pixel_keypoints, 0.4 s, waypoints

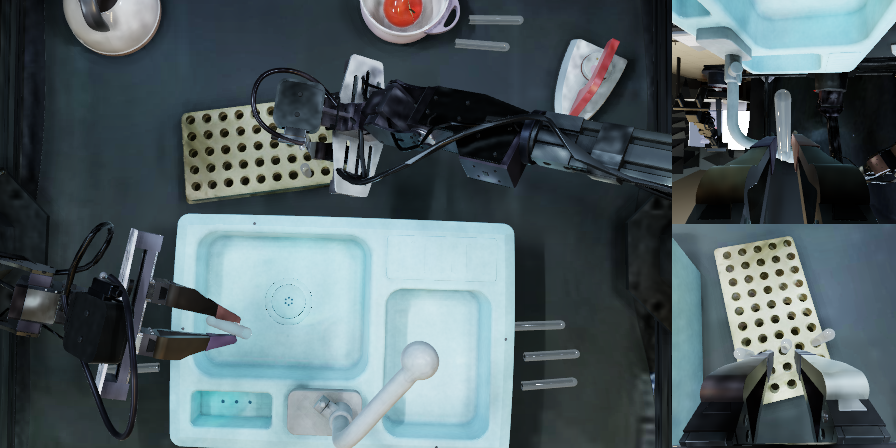R -28 -109 804, -55 -5 83, 14 -99 3, 19. L -105 99 635, 91 22 35, 22 -97 6, 9. Camera 875, 0 -4 -100

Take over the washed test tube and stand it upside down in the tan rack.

R560336391489379405495322406 L297596579420619513416649514
